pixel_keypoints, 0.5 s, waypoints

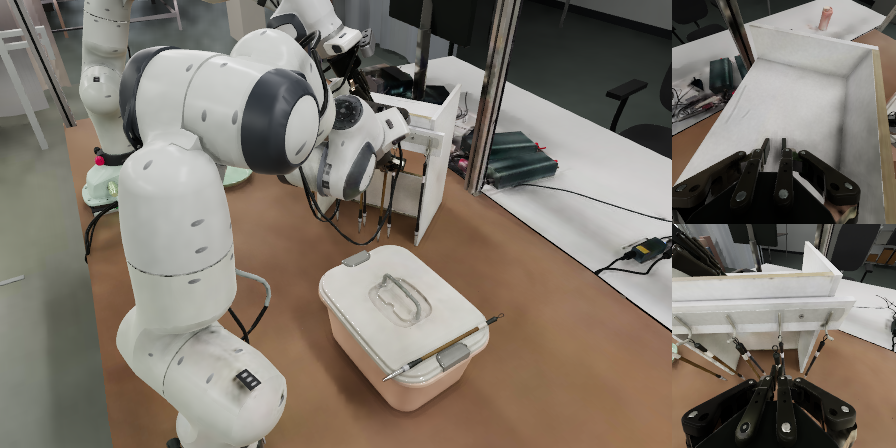R 118 -135 1136, 31 15 94, 90 26 -34, 7. L 95 -319 1288, 52 71 47, -12 61 -79, 23. Camera 878, -1 -79 -62

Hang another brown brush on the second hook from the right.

R543396524550416520558419523 L513283516534345514535333519
